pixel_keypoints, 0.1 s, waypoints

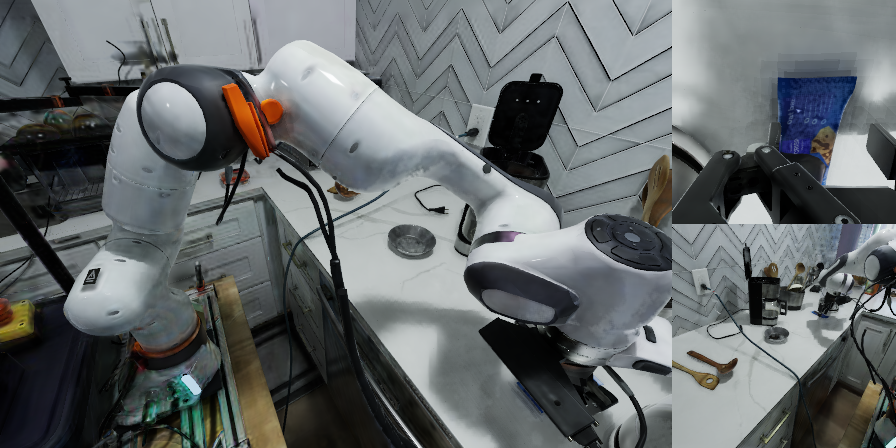R 352 263 475, 24 74 63, -31 -56 77, 66. Camera 515, -2 -82 -57

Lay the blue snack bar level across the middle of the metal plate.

R735693500740780499697708494
